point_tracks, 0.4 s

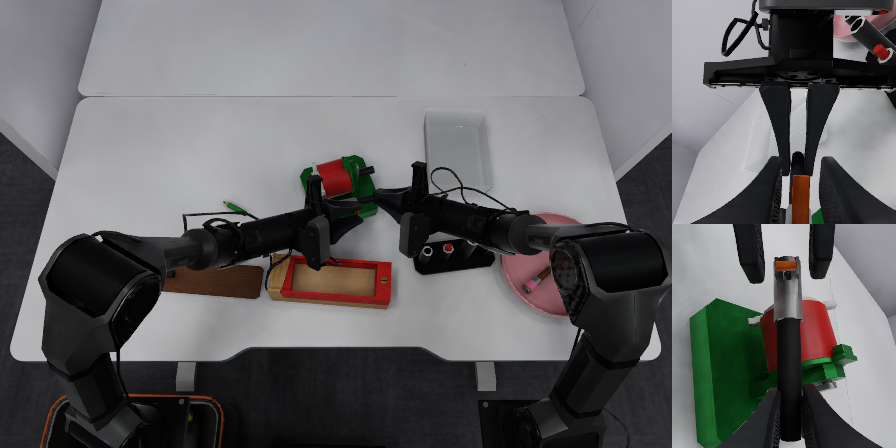R 83 -48 856, -80 -27 53, -1 -88 -47, 11. L 31 -18 803, 89 -24 39, 2 88 48, 20. Camera 876, 0 -41 -91
0: (441.8, 215.3, 0.792)
1: (381.2, 205.8, 0.864)
2: (381.7, 190.2, 0.849)
10: (289.5, 230.6, 0.755)
11: (354.3, 223.8, 0.812)
12: (354.2, 203.3, 0.793)

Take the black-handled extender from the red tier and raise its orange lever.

0: (441.5, 215.3, 0.794)
1: (381.2, 203.5, 0.863)
2: (381.4, 193.6, 0.854)
10: (290.0, 231.1, 0.755)
11: (354.7, 226.5, 0.813)
12: (354.9, 203.2, 0.792)
